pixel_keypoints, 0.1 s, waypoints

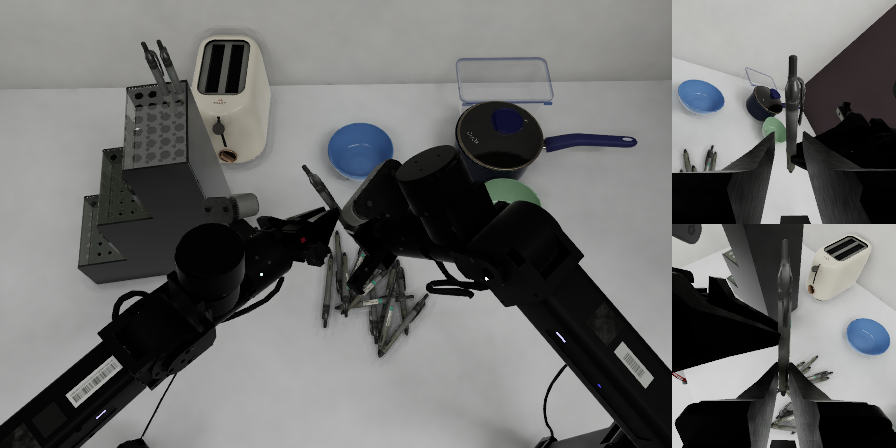R 24 5 661, -60 -4 80, 58 -71 40, 10. L -12 -11 649, 69 -51 51, 61 4 -79, 25. Camera 902, -1 -44 -90

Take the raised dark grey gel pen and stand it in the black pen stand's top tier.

R588514500514515502523498496 L421563503504482504485481498
